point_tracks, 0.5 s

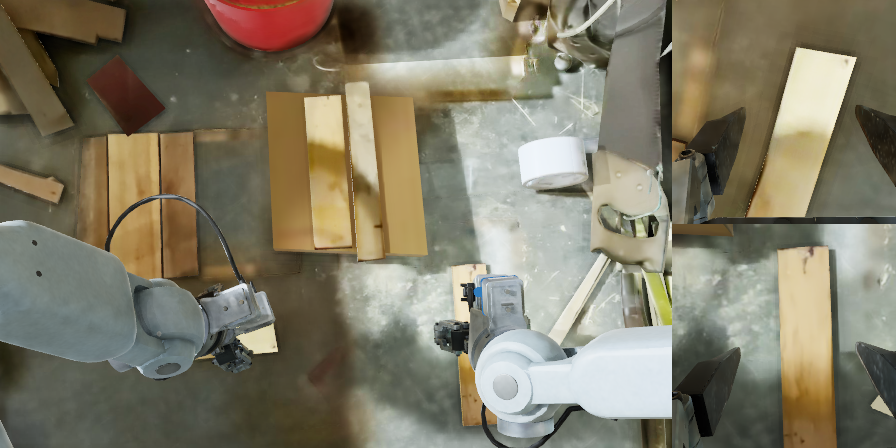R 186 132 1245, -2 -8 100, 100 -6 1, 76. L -131 143 1275, 19 11 98, 36 92 -17, 71. Camera 1330, 0 -20 -98
0: (490.7, 339.9, 1.126)
1: (438.5, 324.3, 1.244)
2: (509.7, 319.6, 1.246)
10: (213.0, 328.1, 1.158)
11: (252.1, 358.7, 1.268)
12: (229.5, 297.2, 1.283)

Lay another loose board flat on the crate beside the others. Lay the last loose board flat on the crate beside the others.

0: (500.0, 405.2, 1.146)
1: (448.5, 384.1, 1.266)
2: (518.6, 379.4, 1.266)
10: (201.5, 331.0, 1.169)
11: (231.2, 369.5, 1.277)
12: (226.9, 304.6, 1.294)
